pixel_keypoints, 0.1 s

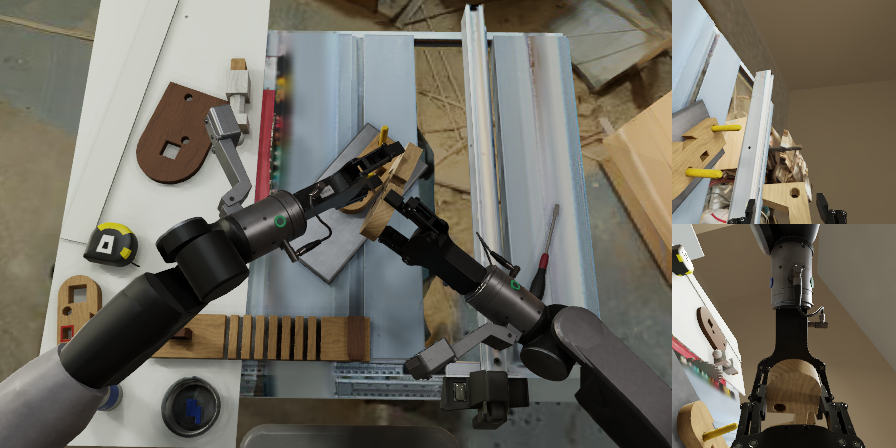R 62 -13 788, -78 -62 3, 31 -43 -85, 55. L 57 -71 814, 78 -41 48, 31 -41 -86, 69. Camera 909, 0 -33 -95

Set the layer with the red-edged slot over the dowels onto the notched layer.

R628576500545493479556475522 L449480492545403488516450495
